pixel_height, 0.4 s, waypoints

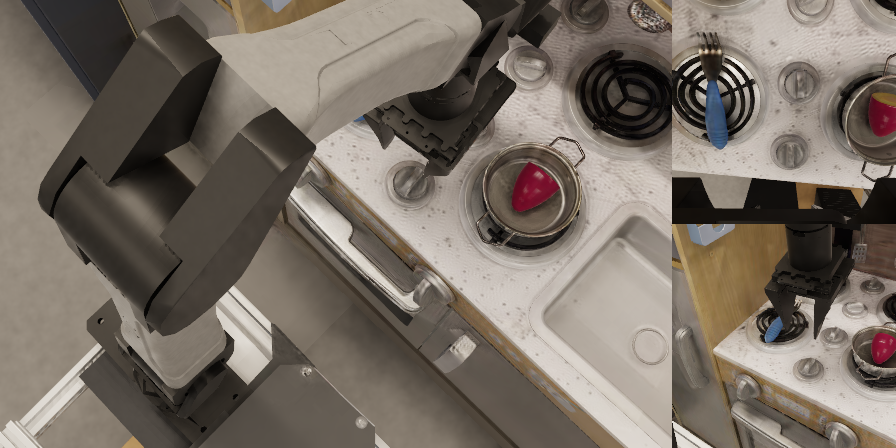R 67 721 252, 7 99 8, 79 -1 -62, 44. Camera 824, 0 97 25, 100 0 0

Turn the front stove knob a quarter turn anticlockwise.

R396159131511512493506
